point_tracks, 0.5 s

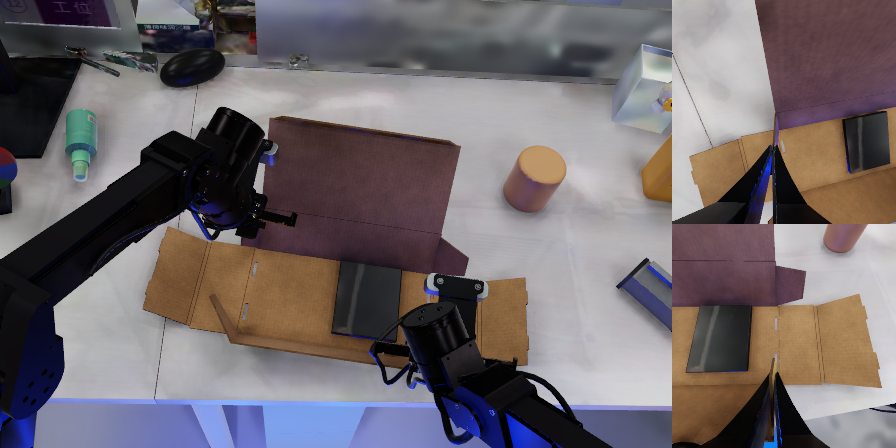R 134 152 846, 3 -14 99, 99 15 -1, 2. L -124 -3 892, 14 22 96, 95 24 -20, 2. Camera 857, 7 -51 -86
0: (450.3, 371.5, 0.728)
1: (428.3, 337.3, 0.847)
2: (444.9, 339.8, 0.846)
10: (219.8, 199.9, 0.776)
11: (254.7, 223.9, 0.890)
12: (239.9, 220.1, 0.894)

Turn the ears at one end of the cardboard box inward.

0: (456.0, 317.2, 0.748)
1: (429.9, 325.0, 0.865)
2: (444.5, 327.3, 0.865)
10: (213.0, 247.2, 0.768)
11: (252.1, 240.6, 0.884)
12: (238.8, 236.4, 0.887)
